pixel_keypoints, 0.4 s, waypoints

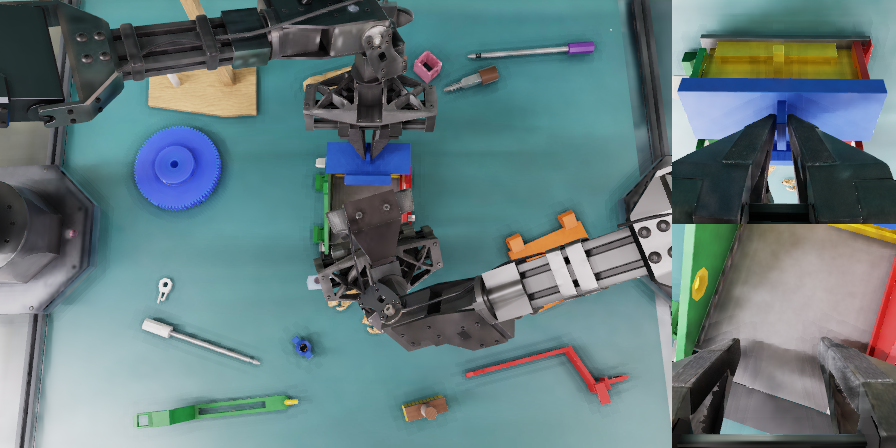R 40 15 787, -17 -43 89, 96 -28 5, 43. L 42 -96 747, 4 49 87, 100 2 -6, 4. Camera 792, -5 -22 -97

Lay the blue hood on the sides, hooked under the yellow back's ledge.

R552582513508527512554504511 L533298513539394511524393510
